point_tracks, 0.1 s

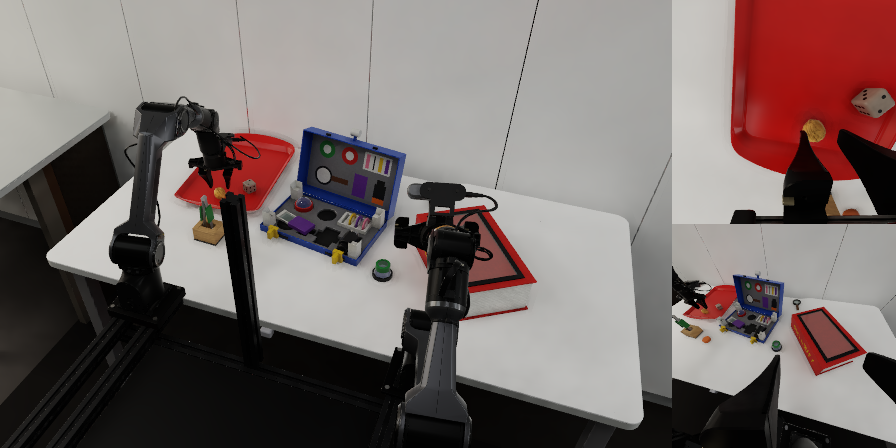R 179 12 1052, 8 -12 99, 99 7 -7, 92. L -328 -115 1614, 0 69 72, 100 5 -5, 42. Camera 991, 1 -77 -63
0: (439.7, 239.8, 0.933)
1: (402.8, 228.3, 1.056)
2: (464.0, 232.6, 1.048)
10: (212.8, 149.8, 1.527)
11: (230.4, 183.6, 1.612)
12: (208.8, 182.6, 1.615)

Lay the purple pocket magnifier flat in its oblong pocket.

0: (439.6, 189.7, 0.949)
1: (399.3, 194.1, 1.067)
2: (453.6, 191.1, 1.070)
10: (211.3, 143.7, 1.514)
11: (228.7, 178.5, 1.598)
12: (207.1, 177.5, 1.601)
